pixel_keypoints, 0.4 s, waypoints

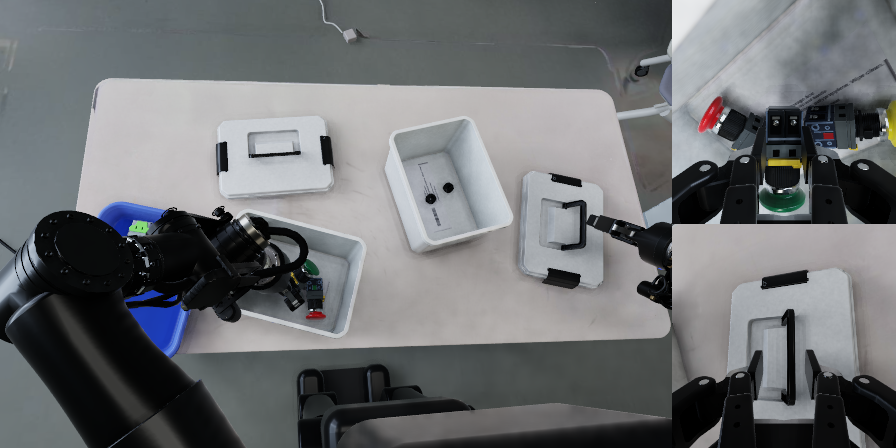R 519 0 845, -23 -28 93, 91 28 31, 38. L -87 110 800, 16 30 94, -60 -73 33, 28. Camera 865, 8 -30 -95

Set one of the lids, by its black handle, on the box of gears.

R803528541739493535763507537 L432567485444568490461606485
